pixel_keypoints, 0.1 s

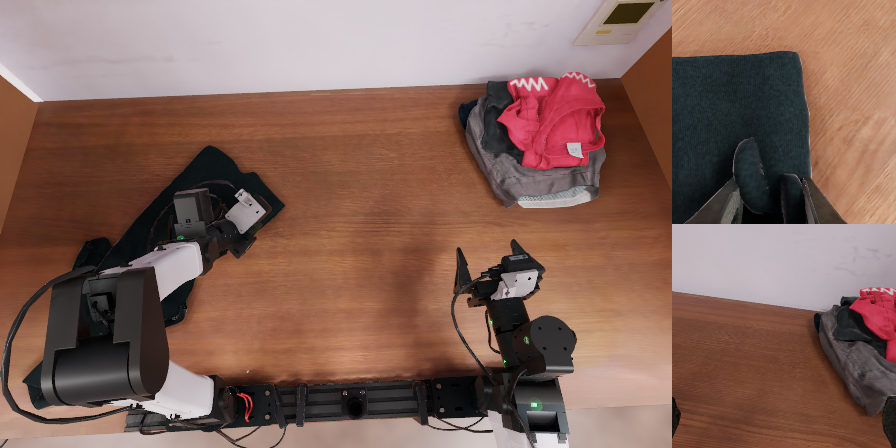R 266 47 642, -10 -88 47, 99 -15 -7, 91. L -188 -4 824, 36 -24 90, 69 72 -9, 27. Camera 797, 0 -35 -94

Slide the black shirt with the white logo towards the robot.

R672641500 L387527490426509490421500487
